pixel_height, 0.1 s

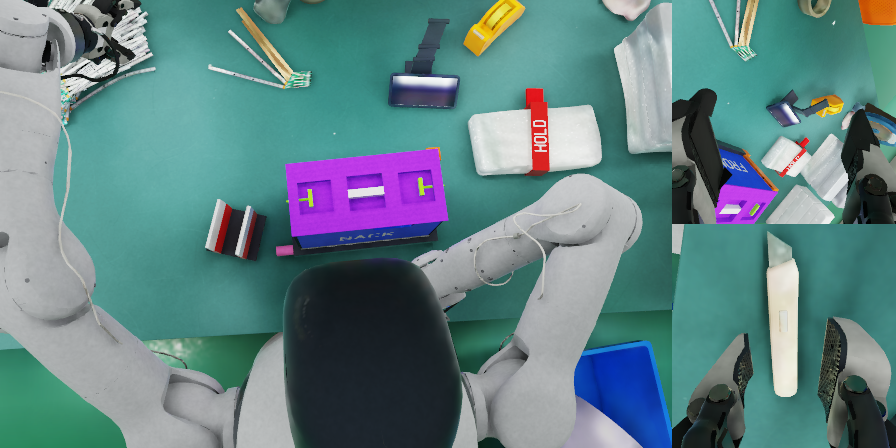R 149 1257 39, -16 98 -7, -44 -1 90, 41. L -348 845 474, 28 79 55, 41 -62 67, 70. Camera 1279, 0 99 16, 100 0 0

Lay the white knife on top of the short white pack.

R401294017500500499459 L128024435500500500501
